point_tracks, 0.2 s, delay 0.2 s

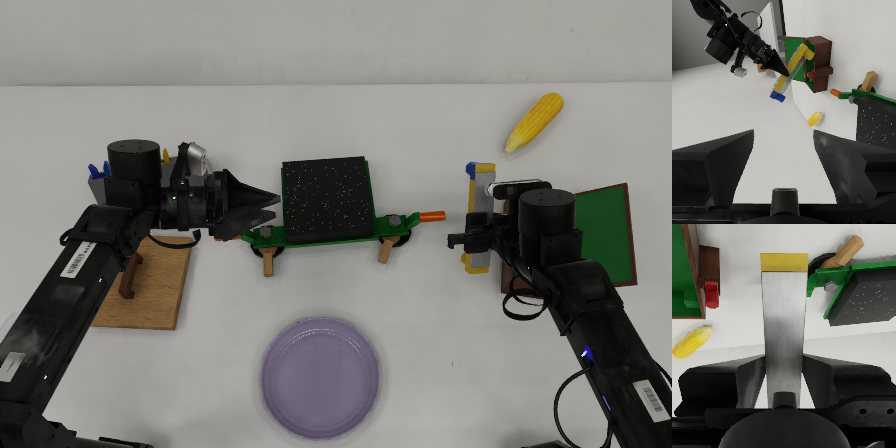R 223 -9 790, -20 -34 92, -98 6 -19, 32. L -92 -22 718, 97 -2 23, -21 34 92, 57. Camera 885, -2 -47 -88
0: (522.5, 248.0, 0.680)
1: (496.4, 217.3, 0.795)
2: (465.2, 219.2, 0.785)
10: (180.7, 209.5, 0.691)
11: (267.6, 217.7, 0.754)
12: (272.6, 197.5, 0.683)

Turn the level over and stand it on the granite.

0: (517.2, 252.5, 0.678)
1: (483.0, 218.2, 0.788)
2: (470.8, 219.6, 0.785)
10: (180.7, 209.5, 0.691)
11: (267.6, 217.9, 0.754)
12: (272.7, 197.5, 0.682)
